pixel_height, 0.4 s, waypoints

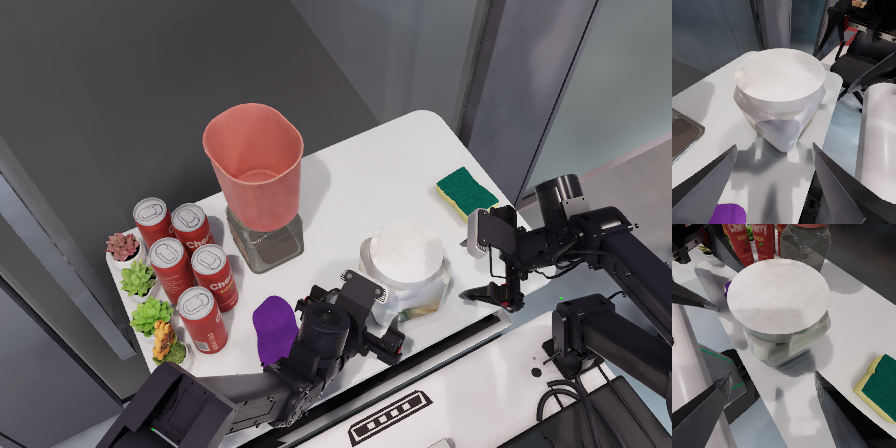R 210 918 489, -72 68 10, 12 -1 99, 87. L 47 926 424, 44 52 73, 85 0 -52, 87. Camera 1035, 0 85 53, 100 0 0

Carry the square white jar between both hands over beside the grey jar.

R466271105498505496501 L368308108500501500501
